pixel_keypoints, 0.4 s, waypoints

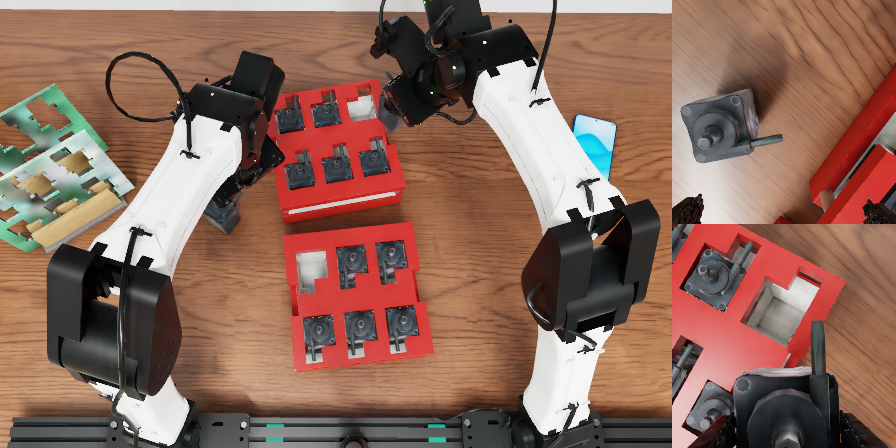R 96 -187 828, -33 -4 94, 75 -61 24, 42. L -144 -70 831, -16 16 97, 75 -62 22, 63. Camera 903, 0 -32 -95

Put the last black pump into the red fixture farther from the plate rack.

R568256481536277495548270480 L377424527395425524358490517
